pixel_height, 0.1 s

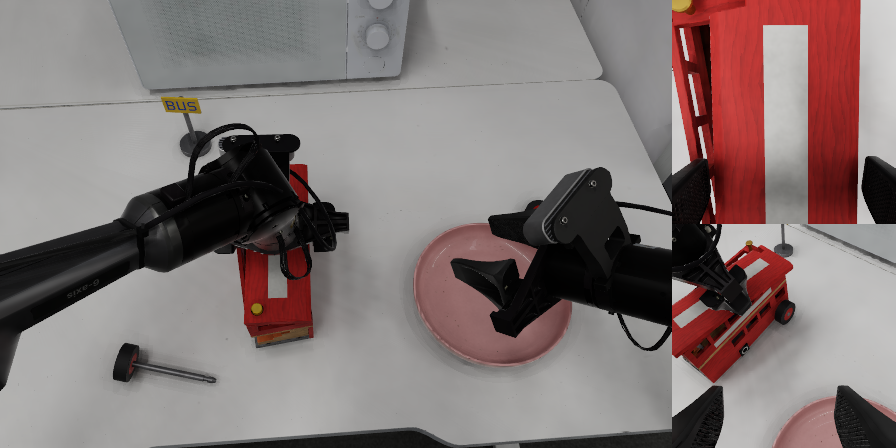R 144 465 267, -64 56 53, 66 6 75, 61. L -70 563 340, -3 93 36, 100 2 4, 82. Camera 693, 0 85 53, 100 0 0

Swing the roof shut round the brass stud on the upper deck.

R484247228500500500499 L277235133500500501517
